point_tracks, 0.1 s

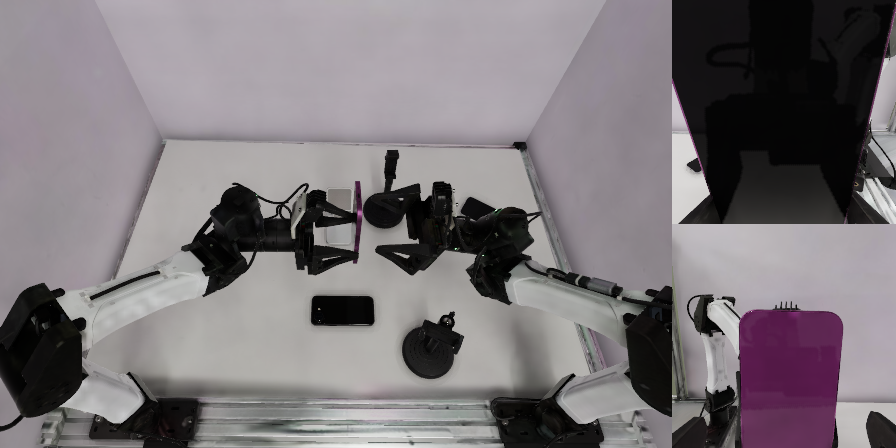R 74 -1 630, -96 -15 -23, -1 -83 55, 94. L 24 20 662, 100 1 2, 1 83 -56, 71. Camera 888, 1 -55 -84
0: (449.3, 233.9, 0.657)
1: (384.8, 254.6, 0.598)
2: (379.7, 195.3, 0.661)
10: (278.6, 235.1, 0.659)
11: (350.8, 259.5, 0.637)
12: (349.4, 213.8, 0.687)

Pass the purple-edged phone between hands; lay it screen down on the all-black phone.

0: (440.6, 231.2, 0.651)
1: (374.3, 251.6, 0.593)
2: (370.0, 193.0, 0.659)
10: (278.5, 235.2, 0.659)
11: (350.6, 256.0, 0.640)
12: (349.4, 217.0, 0.684)
